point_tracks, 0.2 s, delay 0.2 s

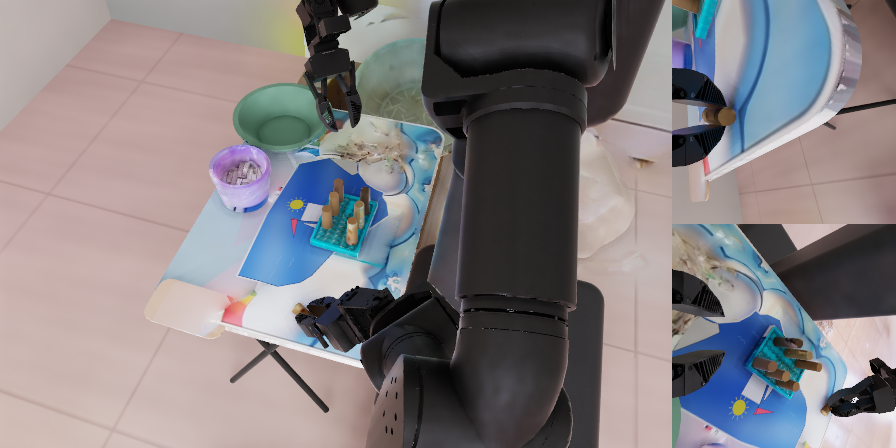R 15 -198 1166, 26 96 11, -93 28 -22, 34. L -45 154 987, -53 7 84, -66 59 -46, 18. Camera 892, 0 -62 -79
0: (327.8, 65.0, 1.152)
1: (356.2, 121.3, 1.171)
2: (331.1, 127.9, 1.160)
10: (348.4, 320.4, 0.885)
11: (301.5, 322.6, 0.978)
12: (316.9, 307.7, 0.996)

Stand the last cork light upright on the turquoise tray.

0: (327.9, 65.1, 1.152)
1: (356.3, 121.5, 1.171)
2: (331.2, 128.0, 1.160)
10: (347.7, 317.6, 0.881)
11: (305.0, 316.7, 0.978)
12: (313.2, 308.8, 0.987)
